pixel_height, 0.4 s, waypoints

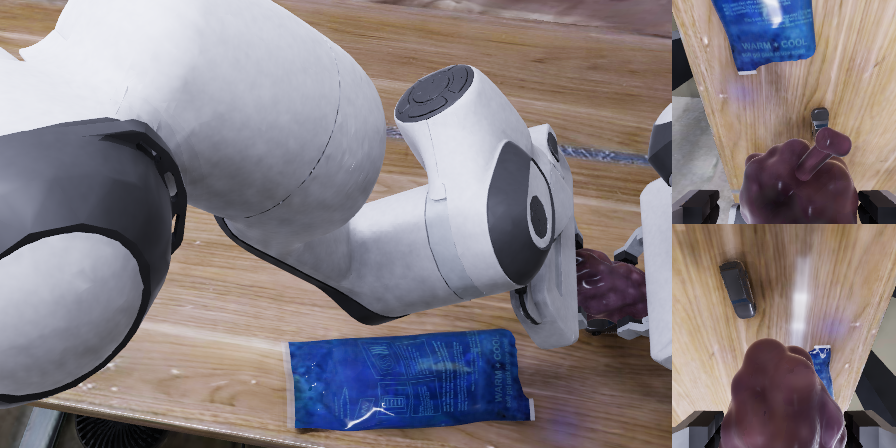R 292 715 421, -50 86 7, -15 0 -99, 67. L 234 697 426, 56 82 -9, 14 2 99, 77. Camera 884, 0 82 58, 100 0 0

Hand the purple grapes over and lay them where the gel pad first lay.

R628291169500500500460 L582284171502498499501
